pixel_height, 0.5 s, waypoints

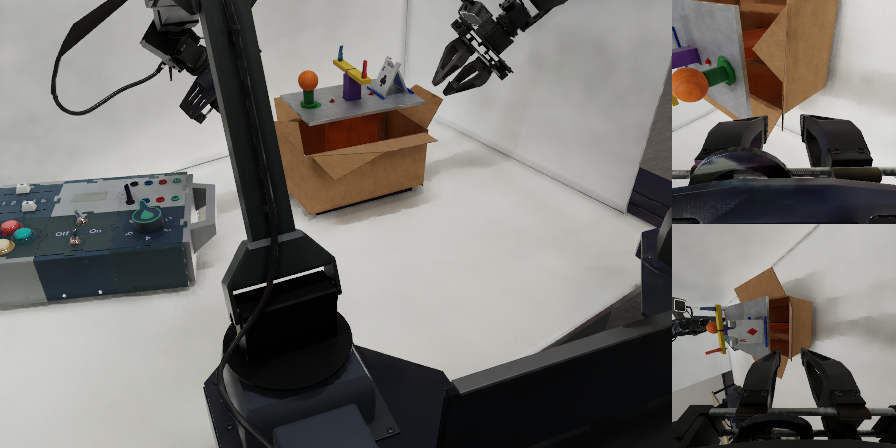R 201 393 1038, -69 73 -5, 68 66 32, 28. L -137 395 936, 47 72 51, -67 67 -33, 29. Camera 586, 0 56 83, 100 0 0

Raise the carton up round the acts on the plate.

R431102160500500500499 L268120156500500500499
